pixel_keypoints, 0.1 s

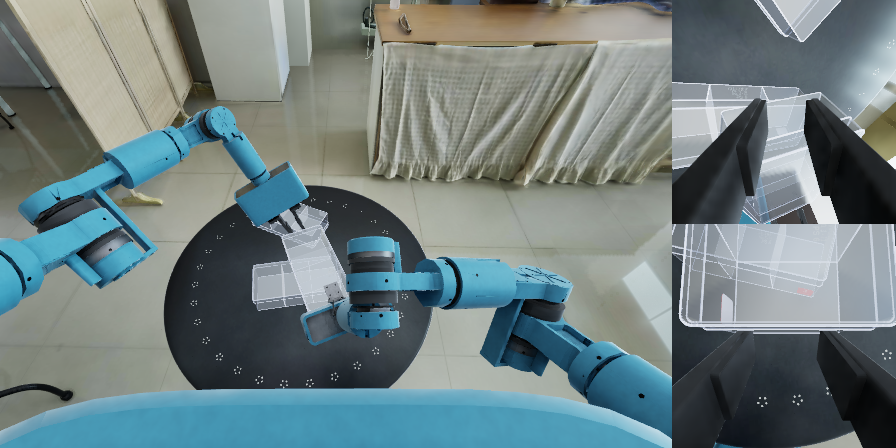R -3 180 649, -16 24 96, 93 -30 23, 42. L -97 12 789, 43 71 56, 86 -50 -2, 23. Base. Head 0 50. Camera 730, 0 -66 -75

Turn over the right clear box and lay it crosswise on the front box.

R508634503482640502513623503 L436453499468503499456514500 B500500500
